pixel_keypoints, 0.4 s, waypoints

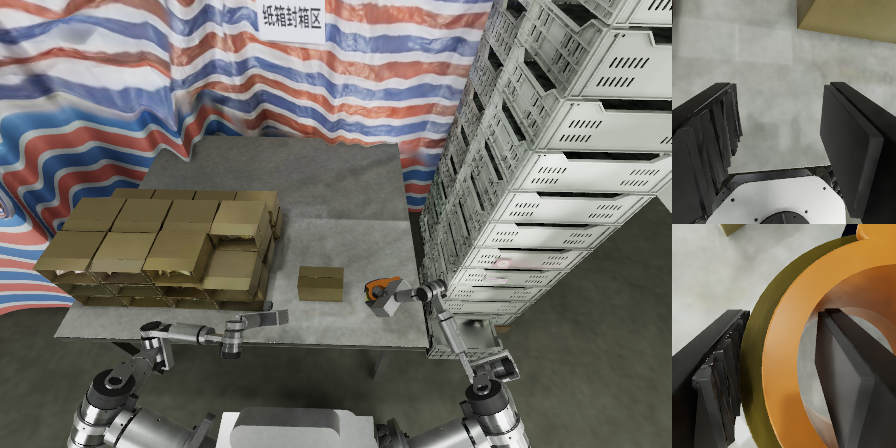R 143 299 1268, -45 27 85, 60 -61 51, 30. L -207 329 1164, 24 18 95, 97 -13 -21, 40. Camera 1245, 1 -62 -78

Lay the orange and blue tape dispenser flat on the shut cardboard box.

R528583432513587451517583437 L428641500450635501436637499
